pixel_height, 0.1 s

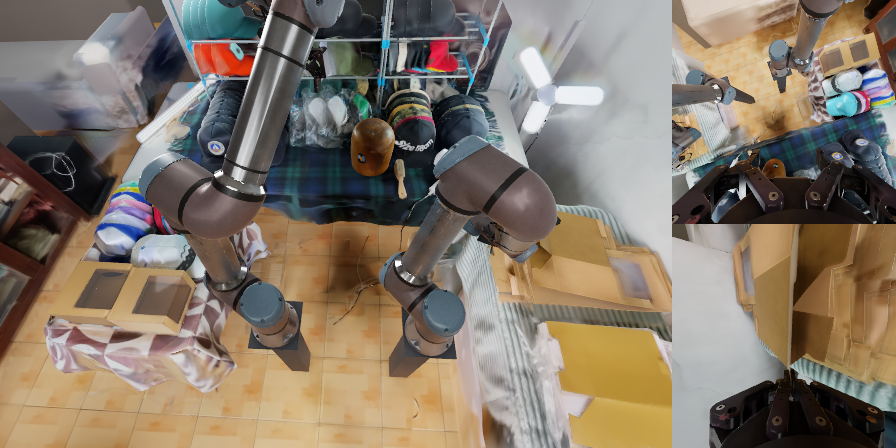R 678 952 664, 75 62 23, -65 75 10, 3. L -100 486 702, -1 100 0, -92 -1 39, 88. Camera 1073, -2 85 53, 100 3 0

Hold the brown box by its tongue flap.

R542194187504500524497 L300086586
